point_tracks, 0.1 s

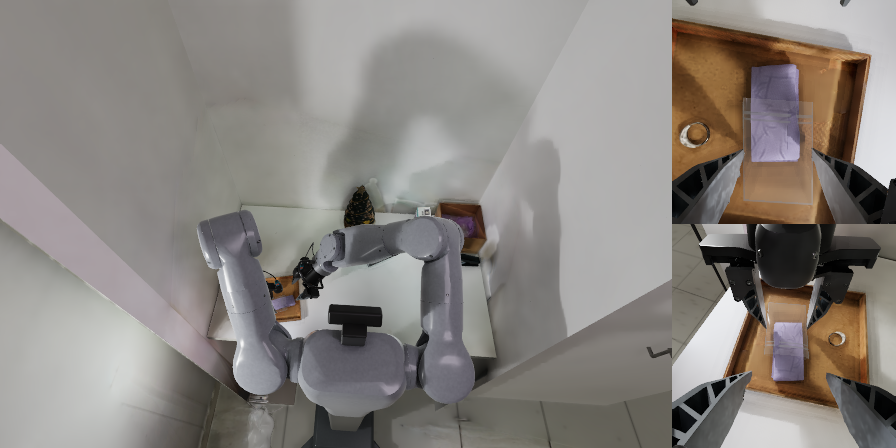R -133 219 1189, -58 59 56, -28 -79 54, 58. L -218 277 1224, 22 49 84, 29 79 -53, 54. Camera 1187, 0 -56 -83
0: (315.9, 271.8, 1.121)
1: (298.5, 301.1, 1.168)
2: (293.3, 280.1, 1.210)
10: (257.7, 294.1, 1.123)
11: (274.0, 315.7, 1.204)
12: (269.8, 295.8, 1.244)

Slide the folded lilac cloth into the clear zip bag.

0: (316.6, 271.9, 1.122)
1: (299.6, 301.4, 1.169)
2: (294.2, 280.3, 1.211)
10: (257.7, 294.1, 1.123)
11: (273.7, 314.4, 1.207)
12: (270.0, 297.0, 1.241)
